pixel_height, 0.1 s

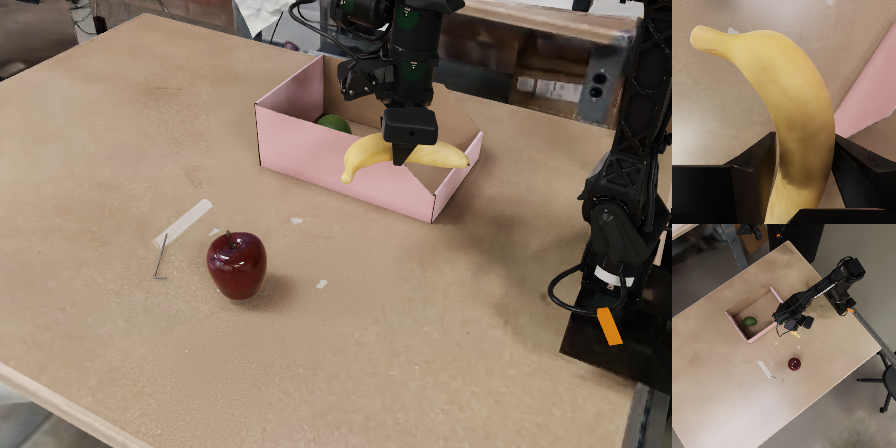R 87 451 716, -6 100 -1, 2 1 100, 34. Camera 607, 1 63 78, 100 -2 0

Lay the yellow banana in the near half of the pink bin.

R404133160500492500486
